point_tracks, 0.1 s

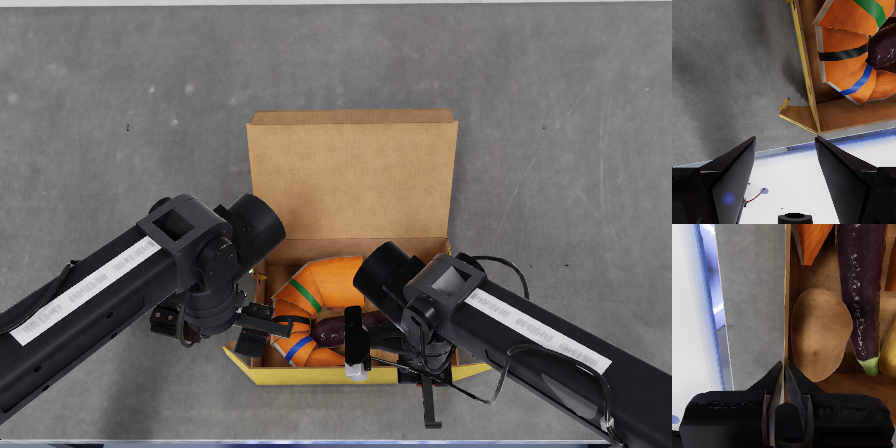R 102 177 783, 1 48 88, -1 -88 48, 2. L -136 140 751, -4 54 84, 97 22 -10, 52. Camera 848, -1 -46 -89
0: (430.5, 336.1, 0.678)
1: (419.5, 377.0, 0.777)
2: (418.3, 359.0, 0.788)
10: (207.4, 297.8, 0.650)
11: (249.9, 349.9, 0.747)
12: (191.6, 335.2, 0.754)

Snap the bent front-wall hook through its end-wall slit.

0: (430.6, 336.1, 0.678)
1: (419.5, 376.0, 0.778)
2: (418.4, 360.0, 0.788)
10: (212.4, 304.1, 0.650)
11: (257.6, 347.0, 0.753)
12: (197.2, 339.7, 0.756)
